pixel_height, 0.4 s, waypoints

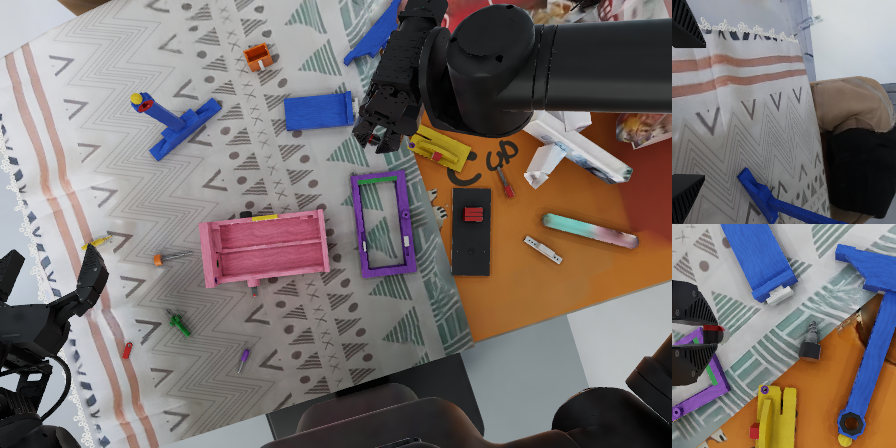R 68 719 131, -10 98 -17, 93 2 -38, 18. L -421 685 -32, -7 60 80, 100 2 8, 108. Camera 808, 1 100 -1, 100 -1 0

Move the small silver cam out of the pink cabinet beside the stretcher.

R379141040499481499482
